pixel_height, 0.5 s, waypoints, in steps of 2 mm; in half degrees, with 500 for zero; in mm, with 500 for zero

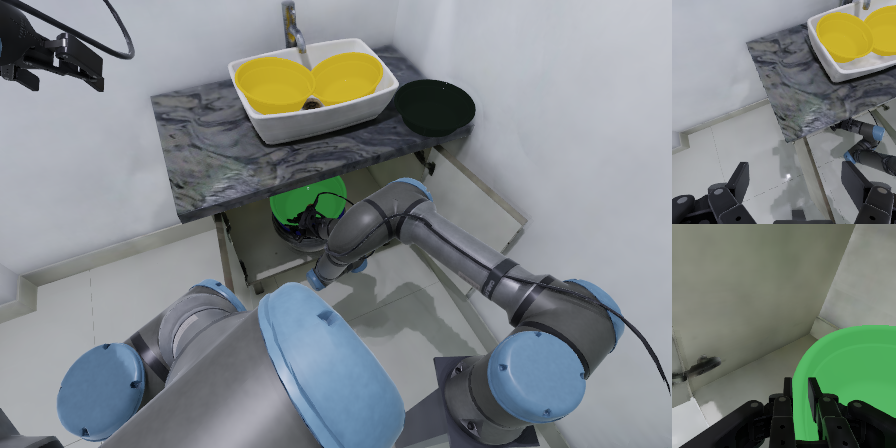R -146 1092 773, -78 45 43, 36 -25 90, 18. L -383 318 468, -3 87 49, 100 1 4, 88. Camera 1555, 2 82 58, 100 -3 0

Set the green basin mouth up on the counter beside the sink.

R287216270478491521482
